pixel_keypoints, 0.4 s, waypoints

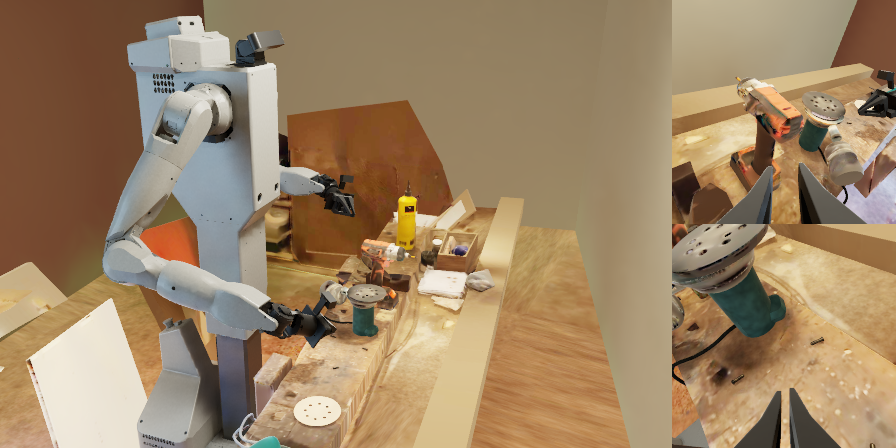R -12 291 1686, 65 23 72, 52 56 -65, 5. L 50 -36 2081, 44 49 -75, -85 -4 -53, 17. Camera 944, 0 -94 -34

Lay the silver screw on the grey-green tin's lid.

R471684471494691476501707470 L499460500509484499520485501
